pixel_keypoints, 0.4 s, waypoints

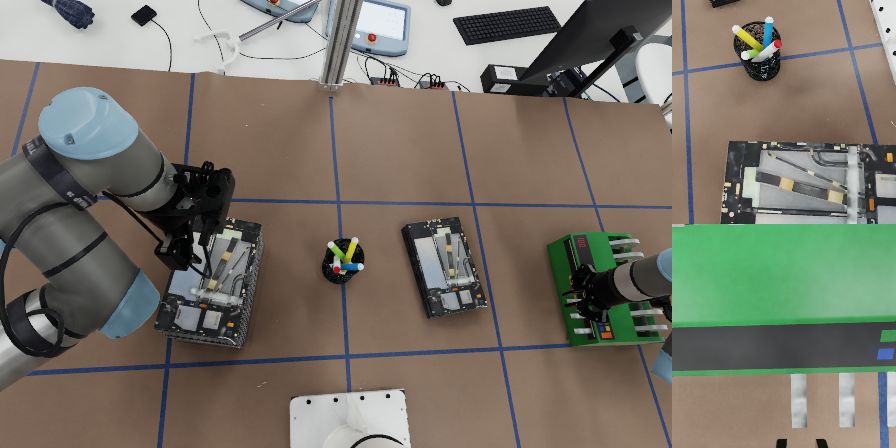R 565 182 982, -17 36 92, 3 93 -36, 24. L -223 21 687, 9 41 91, -12 91 -39, 88. Camera 980, 17 -37 -92

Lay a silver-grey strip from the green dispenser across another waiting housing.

R776598519735599518740630515 L337471500
